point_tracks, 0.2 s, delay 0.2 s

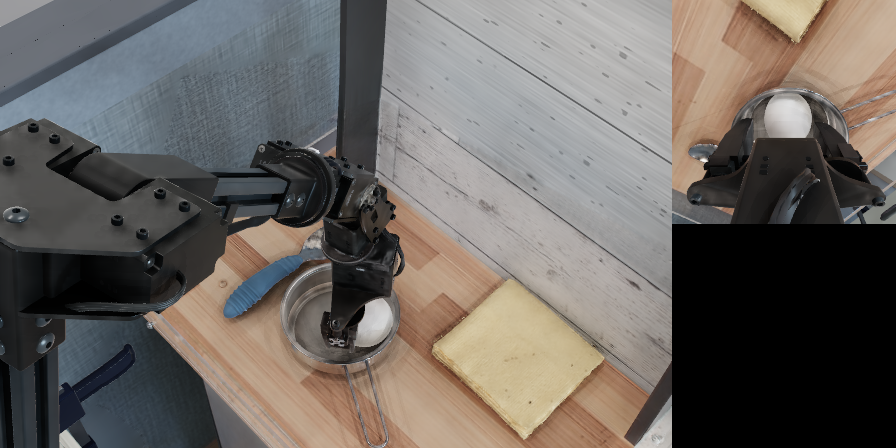R 11 68 721, 2 59 81, -21 79 -57, 52. Camera 645, 0 -61 -79
0: (348.3, 220.5, 0.624)
1: (357.6, 270.8, 0.742)
2: (339.8, 344.5, 0.701)

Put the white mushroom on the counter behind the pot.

0: (352.1, 232.1, 0.636)
1: (359.3, 285.1, 0.751)
2: (342.8, 350.3, 0.713)
